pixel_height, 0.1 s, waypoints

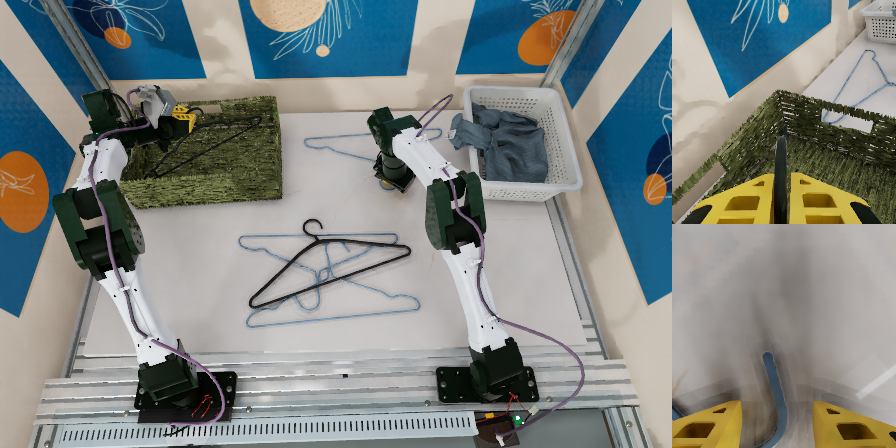R 146 958 675, 13 98 15, 77 -1 -64, 33. L -345 757 724, 76 25 60, 59 14 -80, 4. Camera 971, -1 87 50, 100 1 0

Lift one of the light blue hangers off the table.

R396187004498500499499 L192125185500501501496
